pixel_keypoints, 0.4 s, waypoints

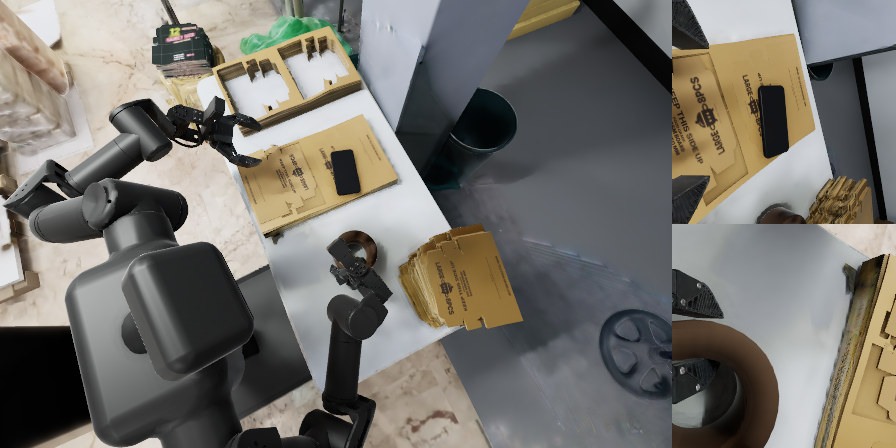R 16 122 989, -31 -8 95, 75 -64 20, 37. L -209 -231 944, 81 13 57, 5 95 -29, 108. Camera 1030, 0 -30 -96

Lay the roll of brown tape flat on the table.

R519571506502561509508555501
